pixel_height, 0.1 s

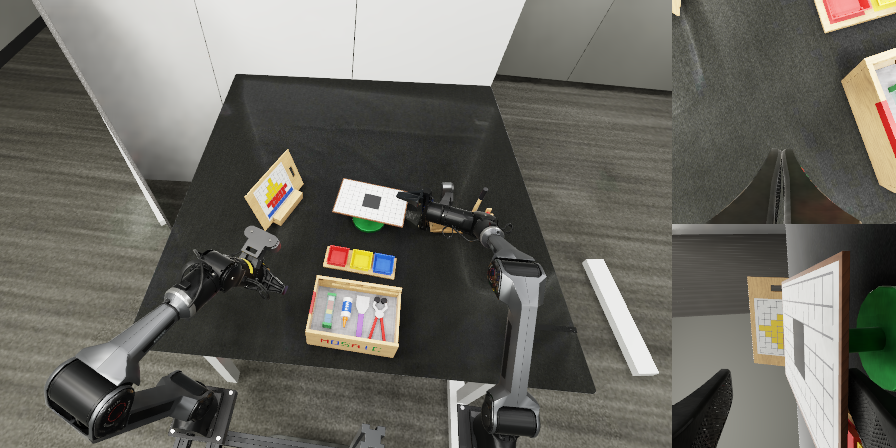R 209 876 682, -89 15 43, 14 99 -6, 70. L -150 809 413, 22 88 41, 89 0 -46, 0. Camera 999, 2 82 57, 100 -2 0

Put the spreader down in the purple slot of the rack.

R403204122500500499501 L265275189500500500500
